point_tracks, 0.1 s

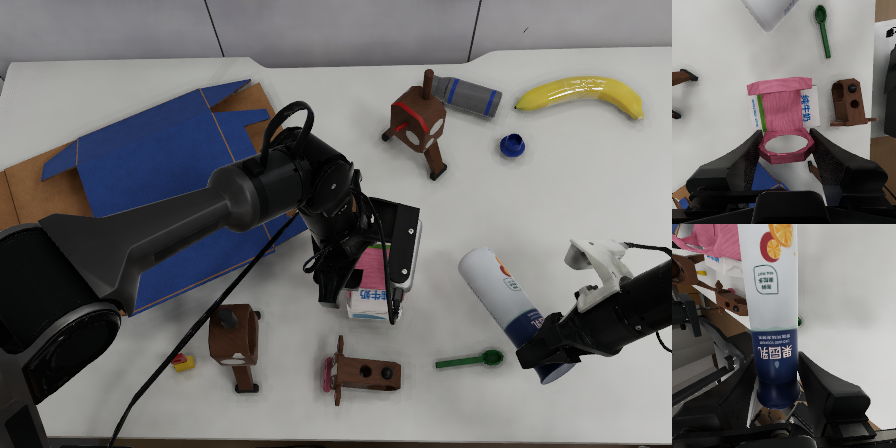R 237 147 739, -57 50 66, 77 2 64, 49. L 22 43 789, 21 42 88, -17 90 -39, 60. Camera 851, -5 -40 -92
0: (633.3, 308.8, 0.660)
1: (525.2, 355.1, 0.717)
2: (559.0, 348.8, 0.761)
10: (333.4, 216.9, 0.683)
11: (348.8, 290.2, 0.773)
12: (359.2, 229.7, 0.805)

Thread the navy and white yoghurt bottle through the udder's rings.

0: (619.2, 326.7, 0.654)
1: (518.1, 377.4, 0.706)
2: (529.0, 375.3, 0.726)
10: (335.0, 208.3, 0.676)
11: (353.2, 268.2, 0.773)
12: (362.3, 239.0, 0.788)
